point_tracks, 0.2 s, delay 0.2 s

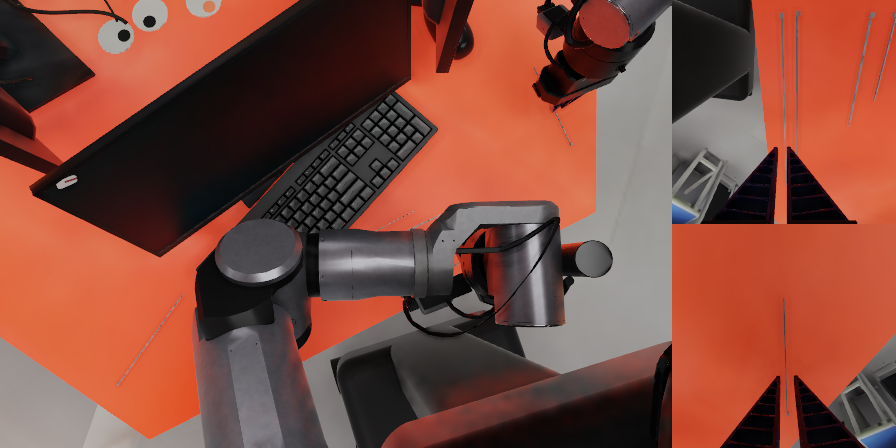R 365 -196 872, 4 18 98, 92 -38 4, 16. L 206 57 804, 2 9 100, -45 -89 9, 11. Camera 866, 0 -10 -99
0: (589.6, 70.9, 0.754)
1: (548.0, 108.9, 0.871)
2: (567.8, 100.7, 0.873)
10: (494.1, 259.7, 0.685)
11: (467.1, 252.5, 0.806)
12: (476.7, 270.9, 0.803)

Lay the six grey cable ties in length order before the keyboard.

0: (587.2, 72.7, 0.760)
1: (550.8, 108.8, 0.878)
2: (561.8, 104.3, 0.879)
10: (494.1, 259.7, 0.685)
11: (467.2, 252.6, 0.806)
12: (476.6, 270.7, 0.803)
